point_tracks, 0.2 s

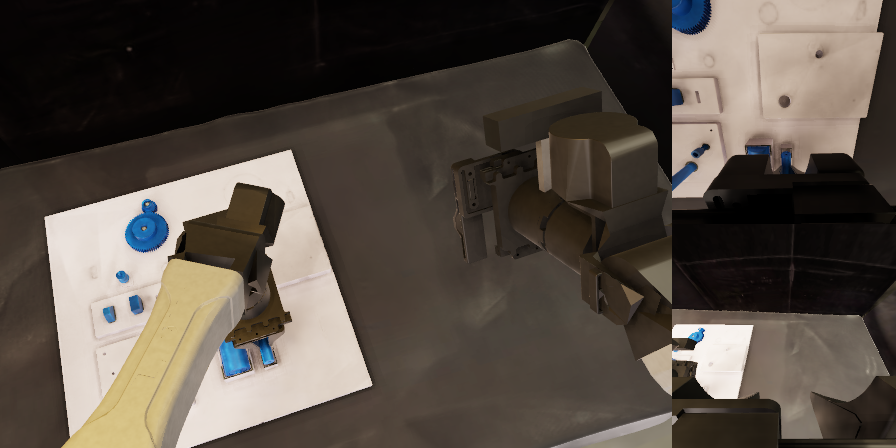R 168 -9 606, -24 -35 90, 95 -29 14, 74. L -94 152 730, -3 33 94, 95 -29 13, 11. Camera 766, 0 -43 -90
0: (559.9, 262.3, 0.498)
1: (452.3, 228.7, 0.600)
2: (531.9, 203.1, 0.613)
10: (253.2, 327.2, 0.616)
11: (274.4, 338.3, 0.732)
12: (251.2, 345.9, 0.727)

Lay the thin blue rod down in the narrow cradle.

0: (559.7, 262.4, 0.498)
1: (452.1, 228.9, 0.600)
2: (531.6, 203.3, 0.613)
10: (256.9, 327.0, 0.636)
11: (272.3, 341.3, 0.749)
12: (257.7, 345.9, 0.746)
